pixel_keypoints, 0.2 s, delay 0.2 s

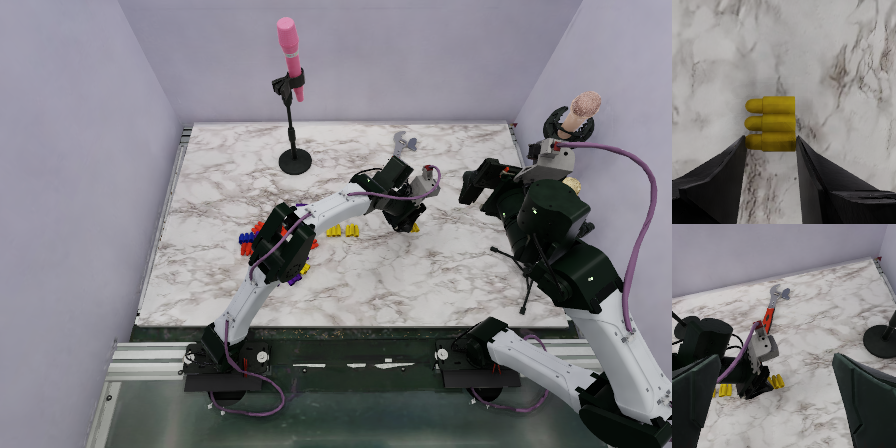R 289 -86 683, 3 -77 63, 98 14 13, 87. L 198 -3 1020, 68 27 68, 30 74 -60, 36. Camera 947, 0 -51 -86

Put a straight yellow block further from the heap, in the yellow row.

R671506500627424500680438500 L559477538591505523588486511
